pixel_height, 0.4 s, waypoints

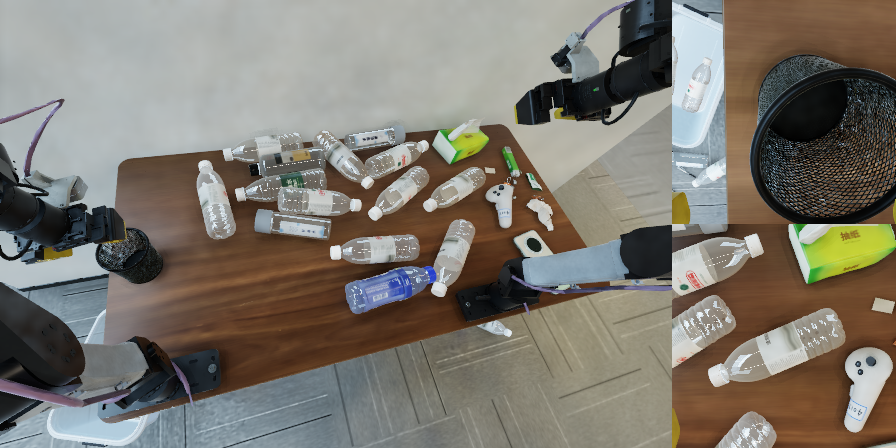R 452 365 470, -12 88 47, 97 1 24, 94. L -365 548 228, 10 99 13, 94 -14 33, 79. Camera 687, 12 87 48, 99 -13 0

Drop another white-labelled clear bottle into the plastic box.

R541115322 L153204153511495500501
